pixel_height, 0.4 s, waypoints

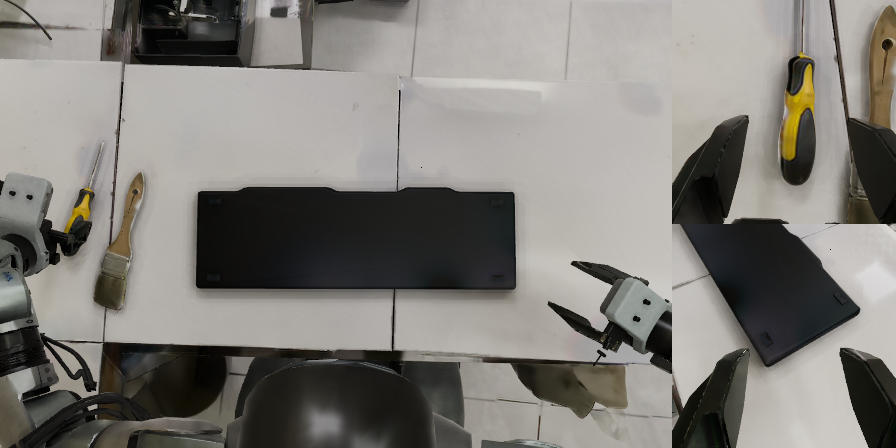R 273 764 -14, -69 58 44, 54 1 84, 50. L -365 826 72, 12 89 44, 97 -1 -23, 58. Camera 878, -1 100 8, 100 1 0

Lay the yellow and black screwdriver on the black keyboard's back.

R569287113500500500499 L077223016501500500501
